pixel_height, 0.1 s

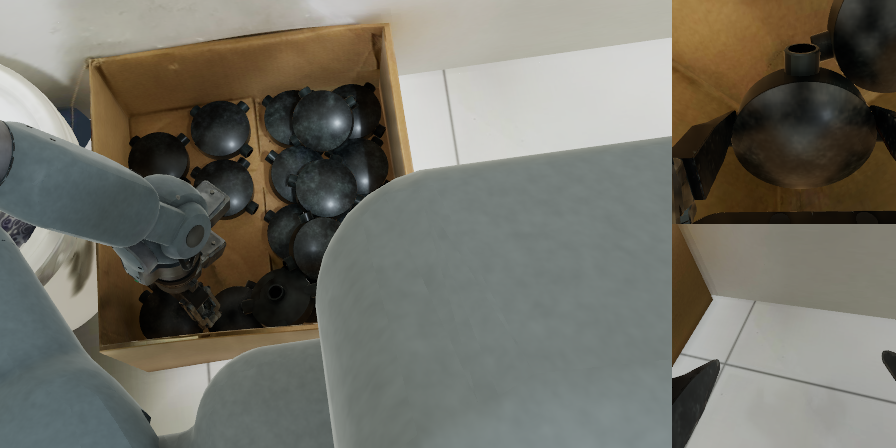R 365 1008 329, -32 57 76, 92 -1 40, 101. L -219 1168 171, -11 98 -19, 80 -3 -60, 84. Camera 1245, 0 97 24, 100 0 0

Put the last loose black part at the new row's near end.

L181307078500500500484
